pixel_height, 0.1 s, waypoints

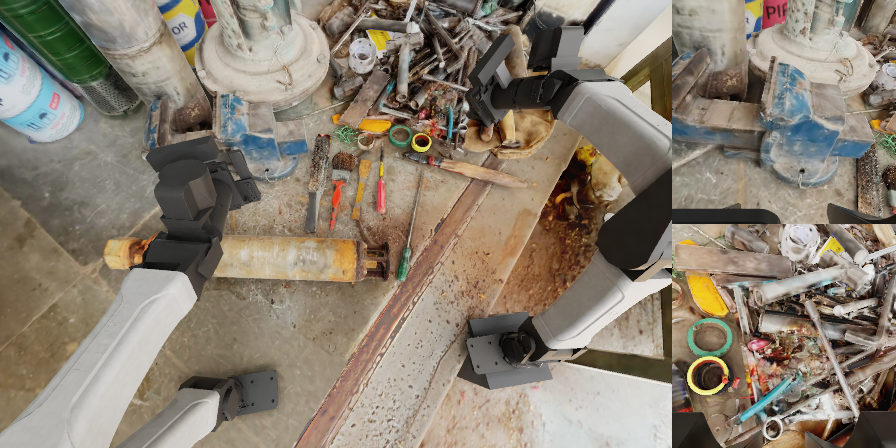R 339 524 493, -36 68 64, 59 -36 72, 36. L -211 496 279, -13 43 89, 98 -10 19, 74. Camera 663, 0 94 35, 100 0 0

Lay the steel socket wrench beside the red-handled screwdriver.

R482092150516480490499 L233182167500501500499
